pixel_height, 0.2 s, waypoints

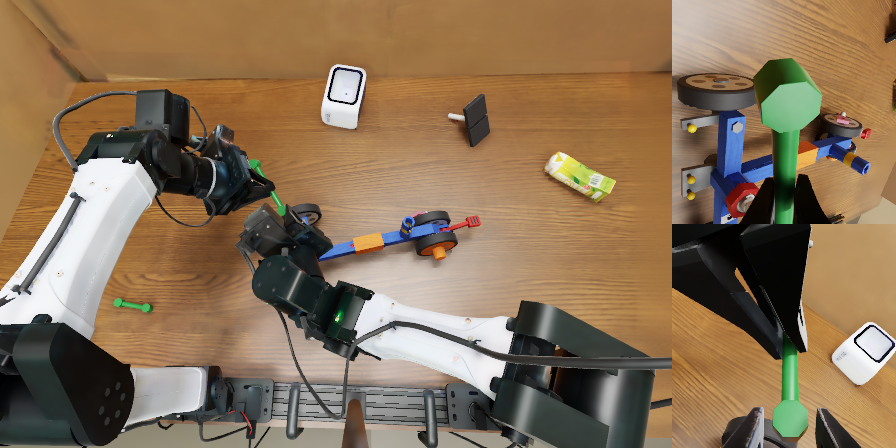R -114 556 248, -32 29 90, 80 -43 42, 27. L -147 547 295, 59 77 25, 71 -64 30, 9. Camera 748, -4 92 38, 100 5 0

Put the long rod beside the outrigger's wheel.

R288225195500500500499 L265188202500500500491
